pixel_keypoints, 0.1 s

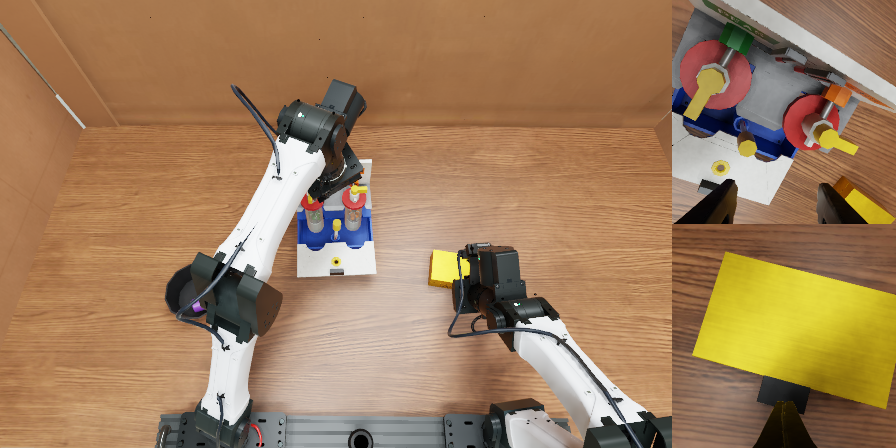R 270 128 882, -4 -6 100, 100 -7 3, 0. L -2 -73 809, 12 23 97, 86 -52 2, 41. Camera 923, -1 -46 -89

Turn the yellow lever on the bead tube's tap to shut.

R652612500624593500635591500 L498411526516431524497461519
